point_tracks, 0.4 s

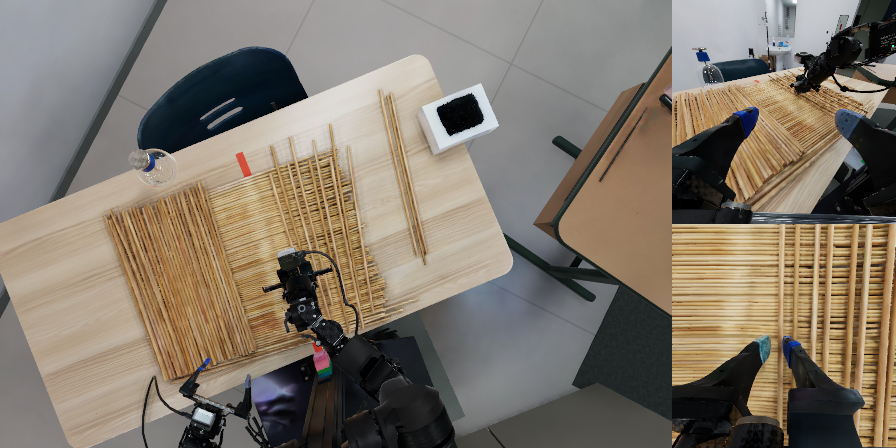R -106 80 1322, -20 -57 80, 95 -30 2, 13. L -242 325 1208, 36 -93 1, 93 36 -4, 91. Camera 1356, 0 -4 -100
0: (299.8, 289.5, 1.227)
1: (286.5, 258.8, 1.322)
2: (299.2, 254.7, 1.323)
10: (208.6, 419.0, 1.207)
11: (251.1, 378.3, 1.206)
12: (205.2, 359.8, 1.210)

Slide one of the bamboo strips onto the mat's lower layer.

0: (300.6, 289.5, 1.237)
1: (287.8, 258.6, 1.332)
2: (299.9, 254.7, 1.332)
